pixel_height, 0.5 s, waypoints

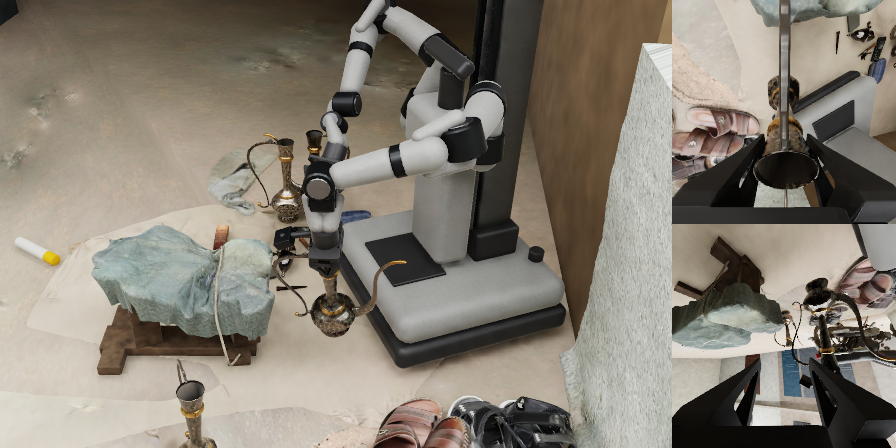R -41 990 1568, -33 68 -65, 86 -6 -50, 61. L -16 1007 1315, 7 96 28, 8 -29 95, 51. Camera 1393, 0 56 83, 100 0 0

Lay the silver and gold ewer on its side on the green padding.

R320198404486480510501 L316237424525506499460
